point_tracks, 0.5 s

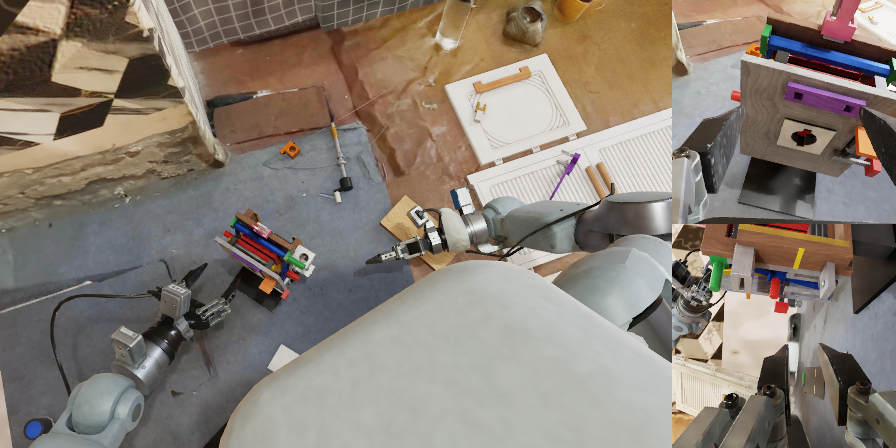R 73 78 1076, -95 31 1, 4 7 100, 21. L -215 92 961, 43 -61 66, 90 32 -29, 73. Camera 1202, 0 -29 -96
0: (425.4, 243.7, 1.075)
1: (371.2, 261.4, 1.056)
2: (370.6, 261.3, 1.097)
10: (180.5, 320.7, 0.881)
11: (242.2, 282.2, 0.947)
12: (200.6, 264.8, 0.974)

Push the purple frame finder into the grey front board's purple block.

0: (442.7, 222.5, 1.074)
1: (392.8, 251.2, 1.063)
2: (391.4, 248.5, 1.103)
10: (213.5, 319.9, 0.831)
11: (274.3, 281.5, 0.907)
12: (229.5, 271.6, 0.941)
